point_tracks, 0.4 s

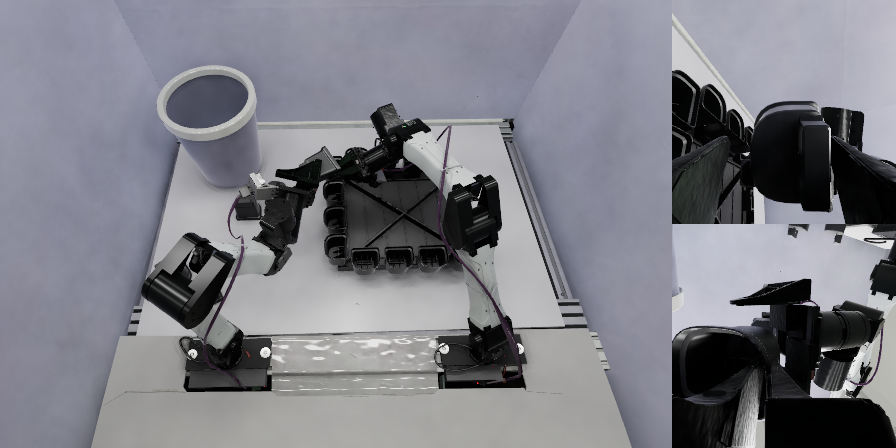R -10 -119 917, -85 42 31, 34 90 -28, 6. L -58 -132 913, 12 -90 42, 23 -39 -89, 76. Camera 960, -1 -49 -87
0: (374.9, 153.2, 0.881)
1: (330.4, 171.7, 0.921)
2: (334.0, 180.7, 0.914)
10: (305.1, 213.9, 0.863)
11: (316.1, 160.6, 0.871)
12: (309.3, 180.5, 0.956)

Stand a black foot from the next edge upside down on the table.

0: (374.9, 153.6, 0.882)
1: (330.9, 173.3, 0.921)
2: (333.7, 180.2, 0.916)
10: (304.9, 213.8, 0.861)
11: (316.8, 160.3, 0.866)
12: (309.9, 179.7, 0.952)
